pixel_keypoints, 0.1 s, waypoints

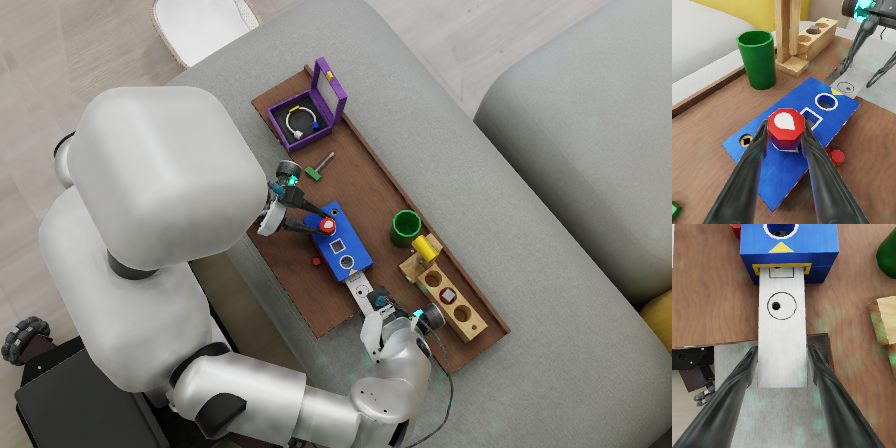R 67 148 1077, -32 -33 89, 87 -47 14, 40. L -19 2 1083, 91 35 24, -27 92 -30, 26. Camera 1145, 0 -30 -95

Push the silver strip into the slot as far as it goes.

R569682500526640500552618499 L425466500486518501493487500
